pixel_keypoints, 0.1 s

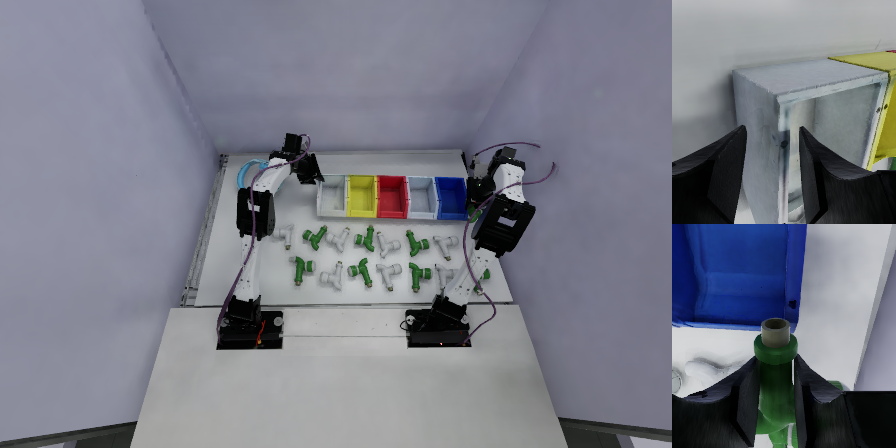R 507 -69 1047, -5 24 97, 100 2 5, 24. L -75 -184 1146, 48 0 88, 85 -26 -47, 38. Camera 965, 0 -52 -86

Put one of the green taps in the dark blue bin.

R647440495624457495631458496 L465427500487431503477436497
